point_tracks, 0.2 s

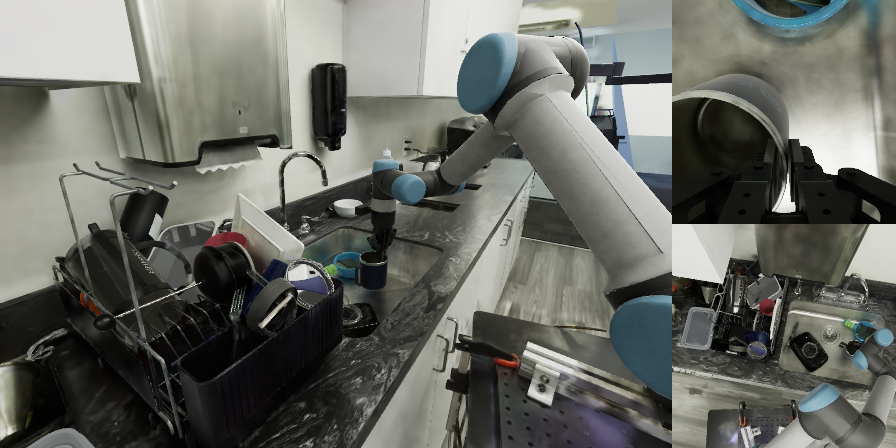R 148 99 1052, 1 94 35, 70 -25 66, 7. Camera 432, -1 -94 -35
0: (383.1, 219.7, 1.011)
1: (379.1, 255.8, 1.044)
2: (384.1, 253.3, 1.061)

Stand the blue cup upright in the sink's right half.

0: (383.1, 220.7, 1.012)
1: (379.8, 256.6, 1.046)
2: (383.6, 254.6, 1.060)
